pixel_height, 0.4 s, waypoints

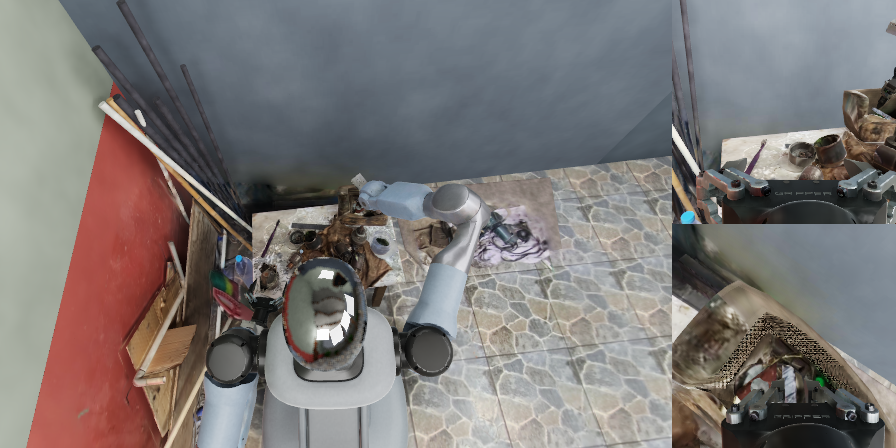R 108 1252 783, -2 87 50, 77 -30 56, 21. L -232 1179 409, 13 28 95, 99 -2 -13, 103. Camera 1339, -1 88 47, 100 1 0

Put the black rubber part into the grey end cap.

R365198097500500500501
